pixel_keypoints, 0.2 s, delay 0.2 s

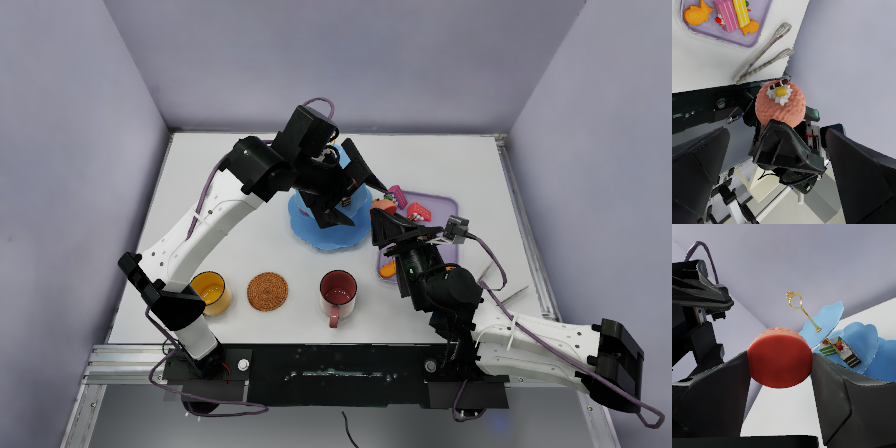R 97 -21 731, -24 -94 23, 62 4 79, 53. L 53 -39 704, 66 13 74, 63 -63 -45, 93. Camera 933, 2 -52 -86

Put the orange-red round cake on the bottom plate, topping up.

R565571500544483522552485479 L495455519555443518517499516
